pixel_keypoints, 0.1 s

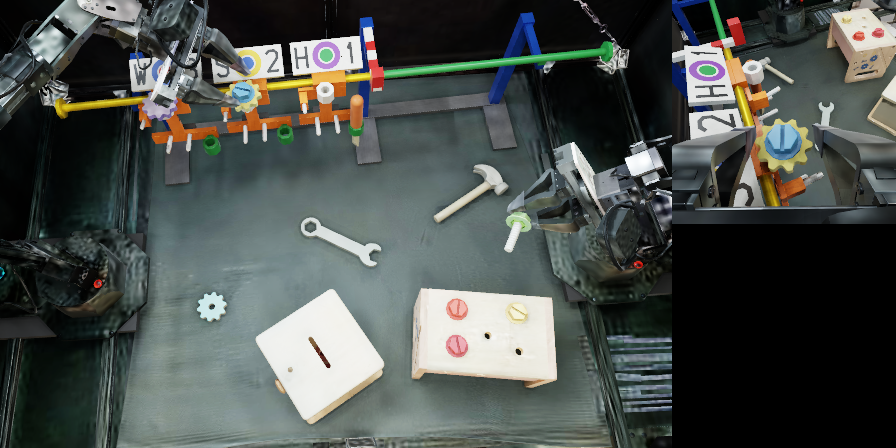R 261 -13 790, -78 35 53, 61 62 50, 25. L -145 -205 831, 84 35 41, -24 92 -29, 48. Camera 1003, -2 -37 -93

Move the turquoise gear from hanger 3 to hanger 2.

R765442509676486520684499503 L309218477381315477398242482
